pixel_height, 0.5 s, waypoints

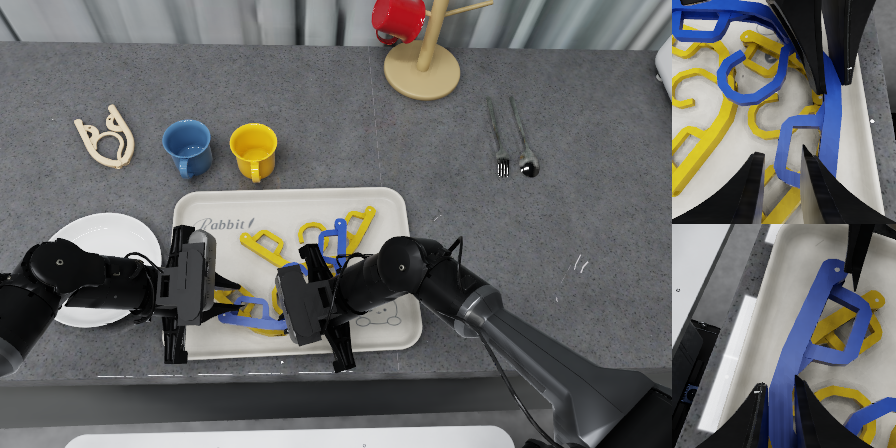R -22 676 195, -63 78 -8, -31 -15 94, 13. L -106 643 218, 69 70 18, 2 23 -97, 21. Camera 745, 5 89 46, 100 -6 0

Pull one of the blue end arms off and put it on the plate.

R295325073498494501487 L233299096497502501499
